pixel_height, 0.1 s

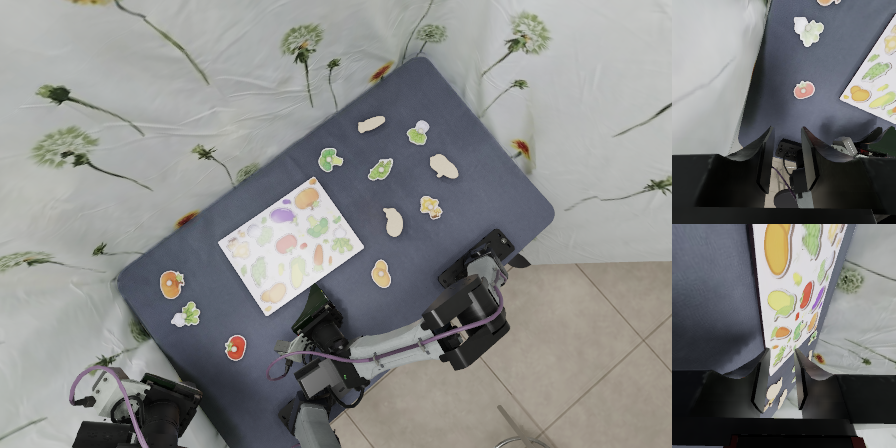R -45 904 -59, -50 62 60, -38 -78 50, 30. L -283 727 -231, -35 91 21, 52 0 86, 33. Camera 964, 0 99 11, 100 0 0

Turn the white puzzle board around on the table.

R318292063502500500501 L182395237500500500501
